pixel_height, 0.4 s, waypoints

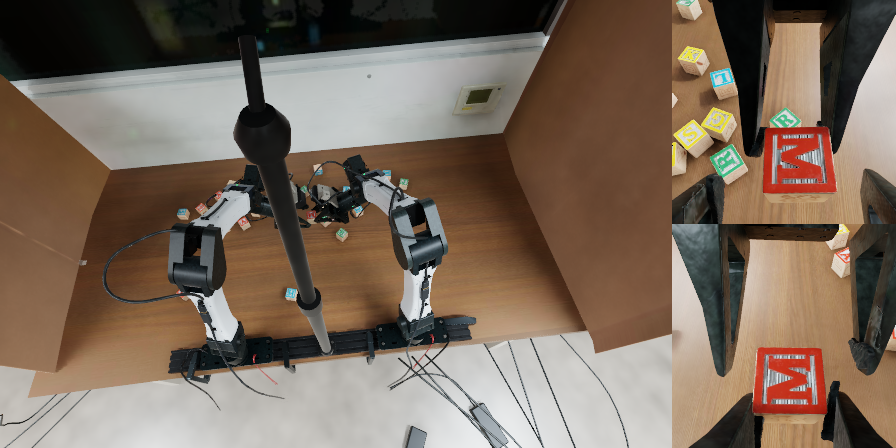R -78 847 527, -81 57 -11, -12 2 99, 29. L -116 845 525, 82 56 10, 12 -1 -99, 60. Camera 1009, -2 86 51, 100 3 0

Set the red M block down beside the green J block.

R318216162500500500471 L293217168500500500501
